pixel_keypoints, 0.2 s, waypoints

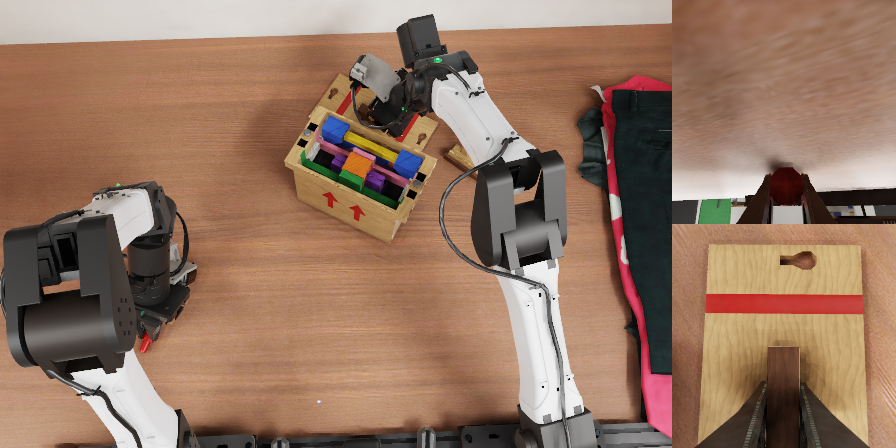R 69 -195 1009, -43 6 90, 52 -80 31, 18. L -290 169 880, -18 80 57, 95 30 -10, 16. Camera 896, 0 -36 -93

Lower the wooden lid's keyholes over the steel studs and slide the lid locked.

R584298478543329484548317478 L315560482322646491309641489
